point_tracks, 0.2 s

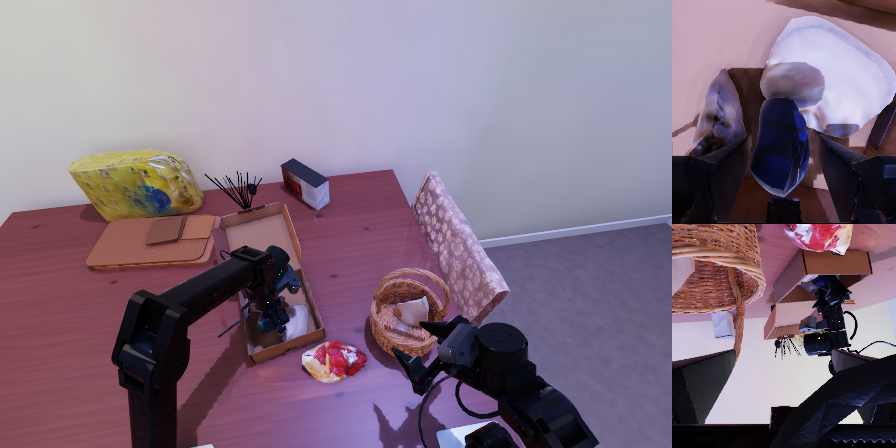R 146 223 609, -64 -12 76, -74 37 -57, 88. L -170 250 831, 2 70 72, 53 60 -60, 56. Camera 801, -3 -69 -72
0: (471.0, 367.7, 0.518)
1: (427.0, 323.7, 0.640)
2: (393.7, 355.5, 0.578)
10: (263.3, 294.0, 0.745)
11: (277.9, 329.6, 0.808)
12: (266.3, 307.4, 0.854)

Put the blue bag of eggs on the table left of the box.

0: (471.0, 367.6, 0.518)
1: (427.0, 323.6, 0.640)
2: (393.7, 355.5, 0.578)
10: (263.1, 293.8, 0.745)
11: (277.3, 328.6, 0.810)
12: (266.4, 307.9, 0.853)
